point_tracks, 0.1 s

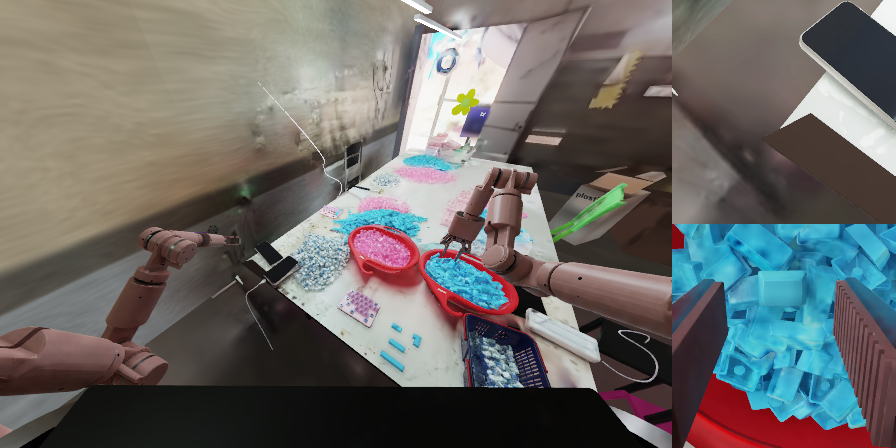R 452 125 743, 1 80 61, 81 35 -47, 37. L -439 71 774, -1 11 99, 100 -1 1, 81. Base. Camera 704, 0 -80 -61
0: (462.3, 232.4, 0.671)
1: (442.4, 252.6, 0.757)
2: (458.3, 258.9, 0.730)
10: (210.3, 240.7, 0.655)
11: (241.7, 241.1, 0.775)
12: (216.9, 241.5, 0.773)
base: (0.000, 0.000, 0.000)

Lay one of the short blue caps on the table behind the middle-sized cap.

0: (461.9, 233.8, 0.676)
1: (442.0, 253.6, 0.763)
2: (458.2, 260.1, 0.735)
10: (210.3, 240.7, 0.655)
11: (241.7, 241.1, 0.775)
12: (216.9, 241.4, 0.773)
